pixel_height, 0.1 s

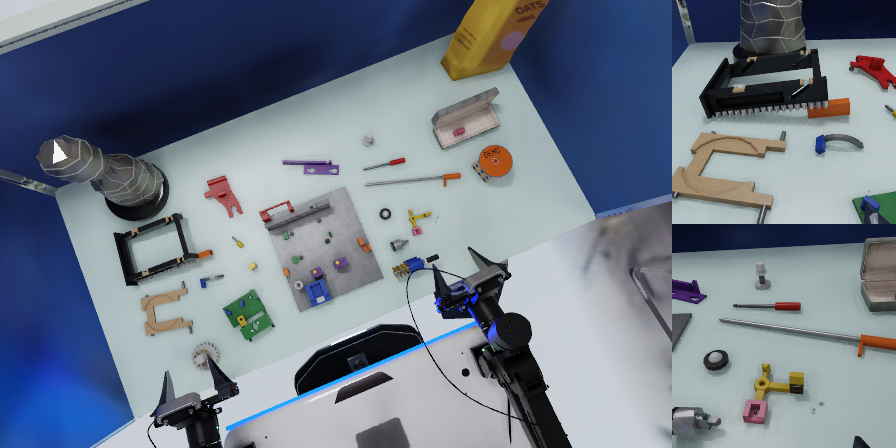R 253 859 53, -42 27 86, 91 11 41, 88. L -301 848 -170, -36 24 90, 93 2 37, 88. Camera 968, 0 99 15, 100 0 0

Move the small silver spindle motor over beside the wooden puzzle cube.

R453260111498503501500
